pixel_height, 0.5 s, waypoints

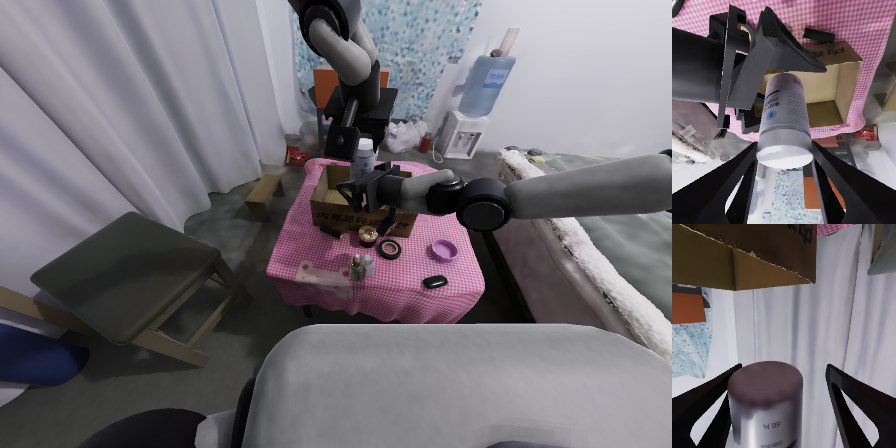R 36 259 386, -66 26 70, -73 1 -69, 74. L 51 171 378, 16 92 35, -93 2 37, 47. Base. Camera 461, -1 72 70, 100 1 0

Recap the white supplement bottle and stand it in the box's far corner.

R356185198500500501502 L359149282499498502455 B499500500
